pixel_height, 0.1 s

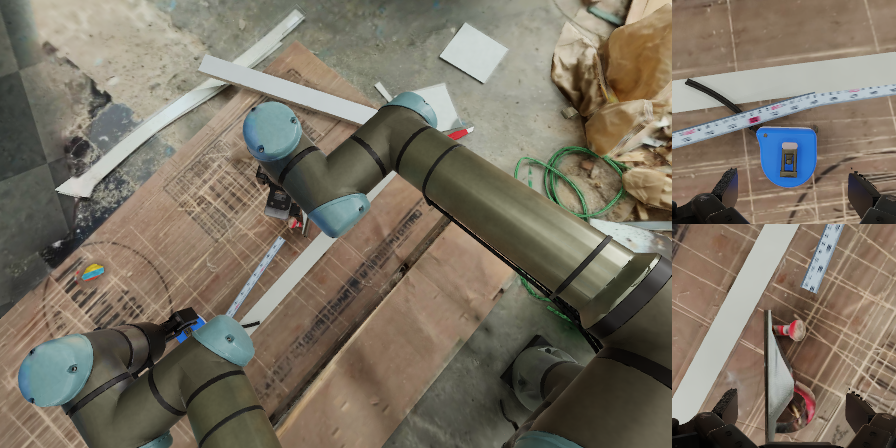R -80 733 197, 0 100 0, -97 0 23, 88. L -331 748 -100, 0 100 0, -77 0 -64, 88. Camera 842, 0 99 17, 100 0 0

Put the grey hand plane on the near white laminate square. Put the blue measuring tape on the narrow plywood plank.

R300196073 L181332061500502500500
